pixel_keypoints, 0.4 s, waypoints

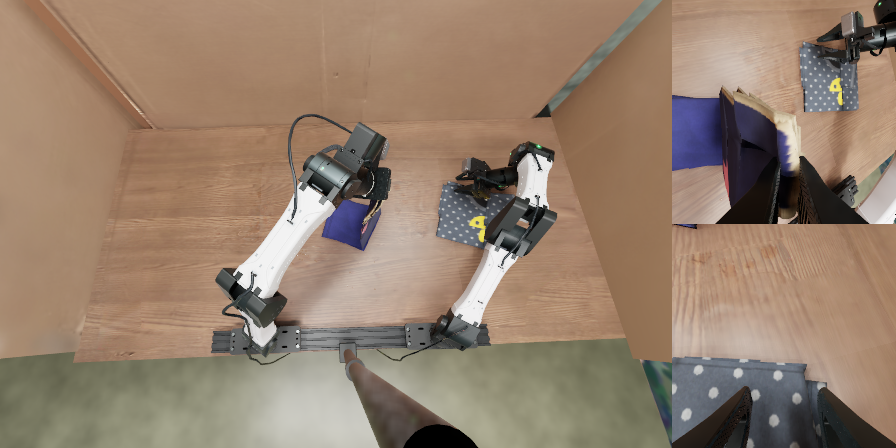R 405 -130 963, -68 7 73, 21 -93 29, 43. L 108 -87 689, 55 -1 84, 83 14 -54, 12. Camera 930, -1 -33 -94

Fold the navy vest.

R661431500 L519426469554437467546436460
